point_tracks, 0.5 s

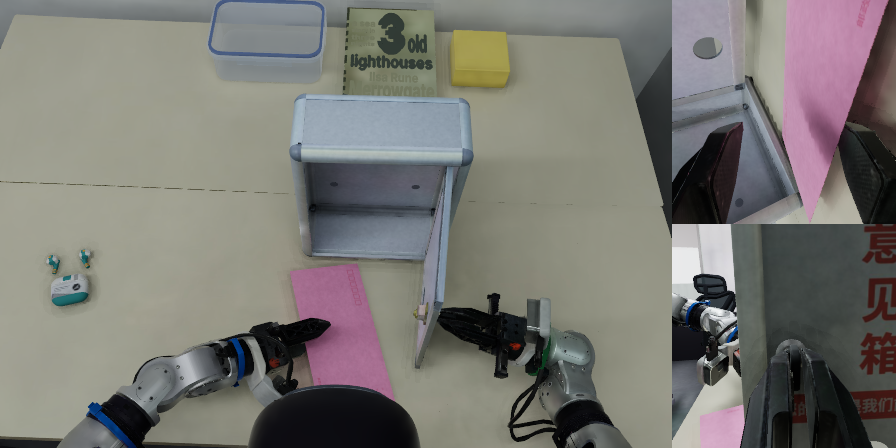R 137 117 763, -94 -30 -18, 18 -85 50, 5. L -29 154 856, 81 -16 57, -41 53 74, 49. Camera 870, 0 -48 -88
0: (531.0, 344.0, 0.784)
1: (445.0, 327.4, 0.756)
2: (446.8, 309.1, 0.769)
10: (237.7, 359.3, 0.788)
11: (305.8, 343.9, 0.882)
12: (325.0, 324.5, 0.830)

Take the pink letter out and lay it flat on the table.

0: (531.0, 344.1, 0.784)
1: (445.3, 325.8, 0.757)
2: (446.7, 310.9, 0.767)
10: (198.9, 365.7, 0.766)
11: (273.4, 348.6, 0.859)
12: (289.0, 325.0, 0.809)
